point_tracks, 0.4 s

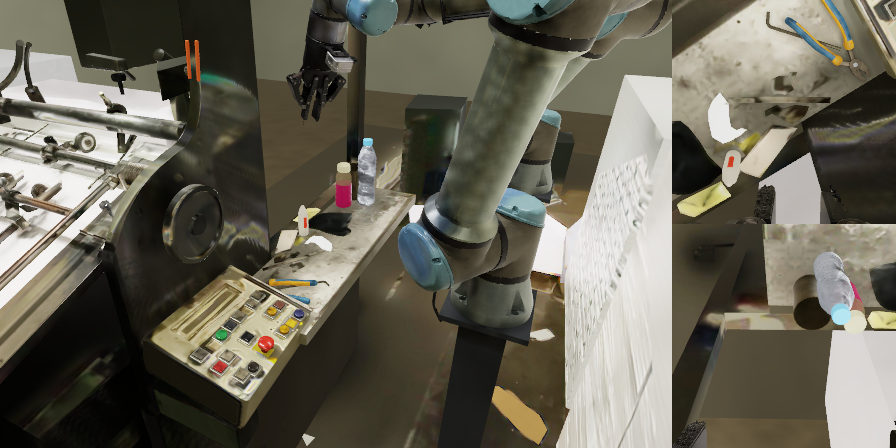R 257 -591 1346, -44 65 62, -44 45 -78, 88. L -58 -249 1012, -22 74 64, -85 18 -50, 24. Camera 564, 0 -87 -49
0: (445.8, -14.0, 1.271)
1: (427.3, 23.5, 1.388)
2: (416.8, 27.4, 1.304)
10: (320.9, 61.1, 0.935)
11: (301.4, 113.5, 1.001)
12: (318.8, 112.4, 1.023)

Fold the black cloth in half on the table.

10: (317.6, 87.2, 1.070)
11: (304.5, 132.9, 1.138)
12: (321.5, 133.1, 1.149)
